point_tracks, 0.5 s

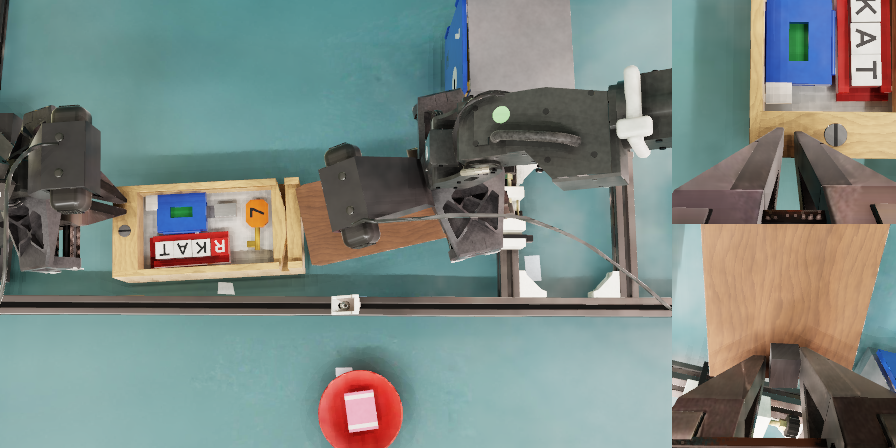R 113 -33 740, 2 17 99, -22 -96 17, 16. L -225 -23 747, 55 11 83, 5 99 -16, 5. Camera 804, -1 -18 -98
0: (465.2, 162.0, 0.622)
1: (451.3, 208.4, 0.737)
2: (442.7, 175.1, 0.743)
10: (10.6, 183.8, 0.647)
11: (117.7, 214.1, 0.745)
12: (117.7, 190.1, 0.749)

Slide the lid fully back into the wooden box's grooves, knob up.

0: (457.8, 167.2, 0.630)
1: (447.6, 203.7, 0.746)
2: (442.8, 185.2, 0.750)
10: (11.5, 183.1, 0.649)
11: (116.7, 214.1, 0.748)
12: (116.9, 189.8, 0.752)
